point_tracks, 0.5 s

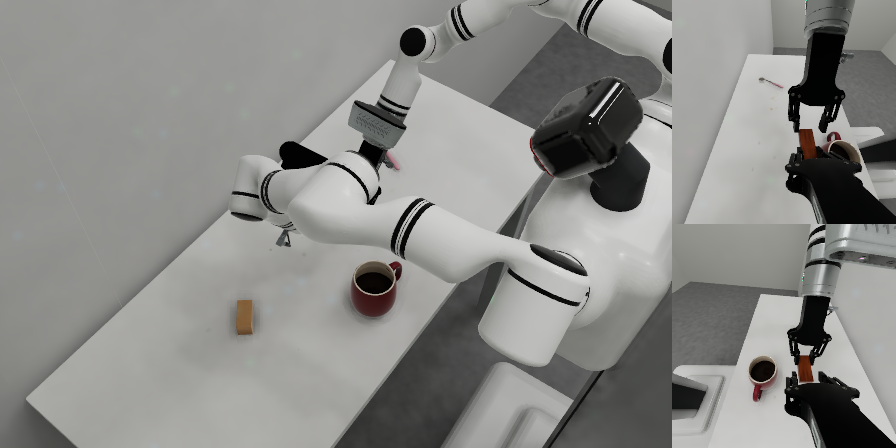R 19 -29 1306, -39 84 36, -81 -51 30, 45. L -13 15 1299, 33 19 92, 82 43 -38, 28. Camera 1199, 0 -60 -80
0: (372.7, 151.5, 1.262)
1: (360.4, 217.3, 1.296)
2: (331.9, 199.8, 1.315)
10: (305.0, 218.8, 1.188)
11: (339.8, 237.6, 1.290)
12: (318.6, 226.3, 1.308)

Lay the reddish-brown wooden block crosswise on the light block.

0: (376.5, 142.5, 1.256)
1: (364.2, 208.9, 1.290)
2: (335.1, 191.1, 1.310)
10: (304.9, 218.8, 1.189)
11: (333.5, 234.2, 1.295)
12: (324.7, 229.5, 1.303)
